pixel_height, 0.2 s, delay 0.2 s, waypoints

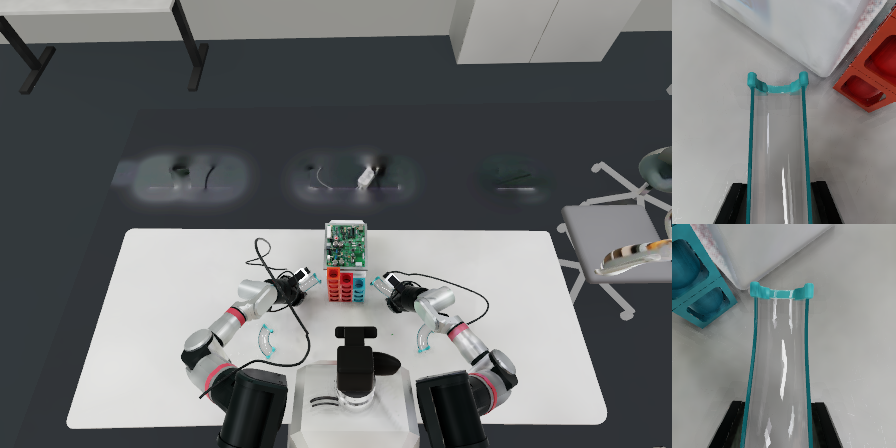R 191 1378 501, -41 82 39, 69 0 72, 37. L -167 1376 527, 46 82 35, 61 0 -79, 37. Camera 1425, -2 86 51, 100 2 0

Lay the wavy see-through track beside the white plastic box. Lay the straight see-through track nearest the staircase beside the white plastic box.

R390291044501522500463 L301286044500473500463
